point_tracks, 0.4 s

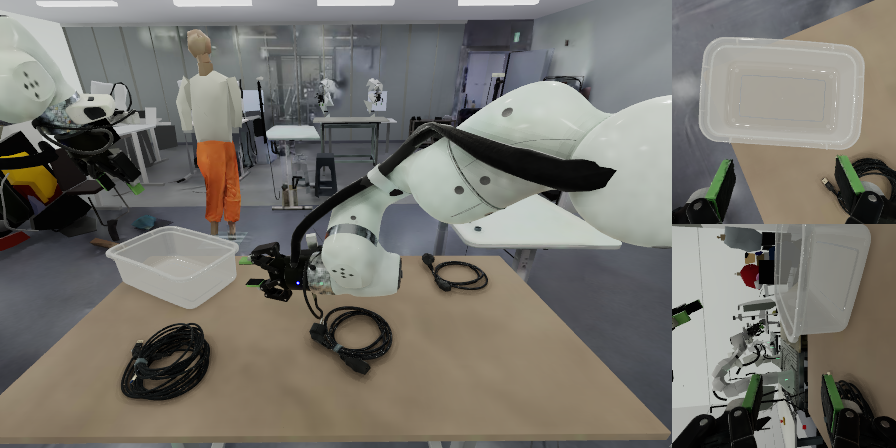R -203 110 701, -94 3 34, 17 91 39, 51. L -490 -76 714, 14 68 72, 94 14 -31, 83. Camera 535, 0 -91 -41
0: (294.1, 273.5, 0.660)
1: (242.9, 258.8, 0.688)
2: (251.7, 285.0, 0.715)
10: (89.0, 147.1, 0.627)
11: (142.6, 193.7, 0.698)
12: (110.2, 188.9, 0.730)

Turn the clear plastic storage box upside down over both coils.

0: (272.9, 279.9, 0.728)
1: (232.0, 255.8, 0.760)
2: (235.9, 279.7, 0.790)
10: (88.9, 147.1, 0.627)
11: (142.5, 193.6, 0.698)
12: (110.2, 188.9, 0.729)
